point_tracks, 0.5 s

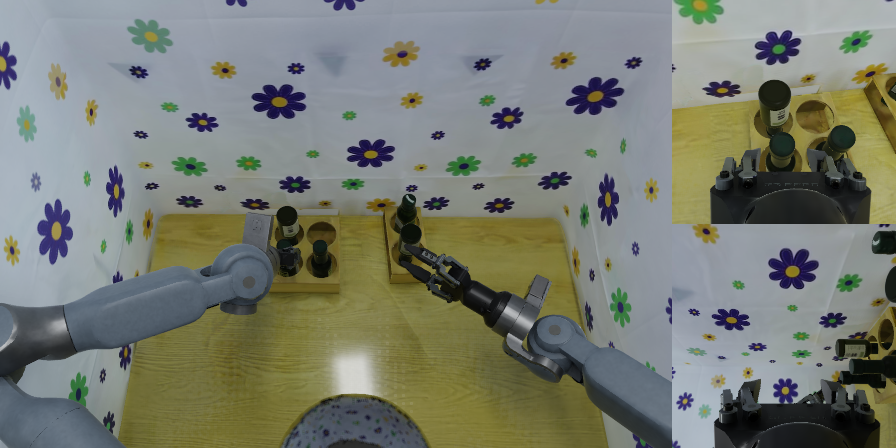R 130 59 1004, -82 -49 29, 2 49 87, 65. L -113 52 1141, 11 -8 99, 98 14 -10, 53. Camera 1182, -1 -50 -87
0: (465.7, 290.3, 0.969)
1: (409.4, 245.4, 0.967)
2: (405.1, 266.0, 1.041)
10: (268.5, 257.4, 1.022)
11: (298.9, 251.6, 1.137)
12: (264.8, 246.4, 1.144)

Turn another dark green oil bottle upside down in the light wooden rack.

0: (465.6, 290.3, 0.969)
1: (409.4, 245.2, 0.966)
2: (405.0, 266.1, 1.042)
10: (273.6, 255.7, 1.062)
11: (292.9, 249.1, 1.179)
12: (278.9, 247.0, 1.182)
